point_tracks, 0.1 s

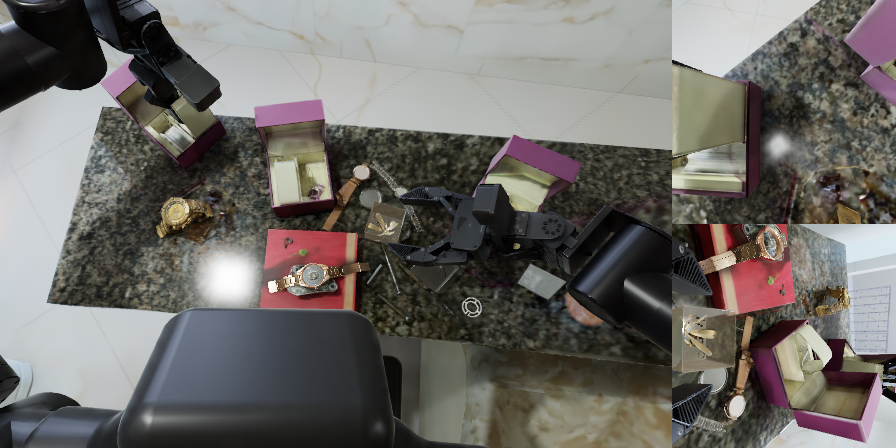R 101 -2 739, -82 -10 57, 30 -92 27, 79. L -267 -203 798, 1 28 96, -67 71 -21, 11. Camera 761, -1 -29 -96
0: (463.5, 230.2, 0.671)
1: (387.0, 249.6, 0.726)
2: (402.0, 196.8, 0.753)
10: (167.5, 74.5, 0.683)
11: (185.9, 120.1, 0.795)
12: (198.5, 109.0, 0.801)

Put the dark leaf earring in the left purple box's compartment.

0: (459.2, 229.8, 0.676)
1: (383.4, 249.5, 0.731)
2: (398.7, 196.5, 0.758)
10: (170.3, 79.4, 0.693)
11: (188.9, 123.0, 0.805)
12: (199.0, 114.1, 0.811)
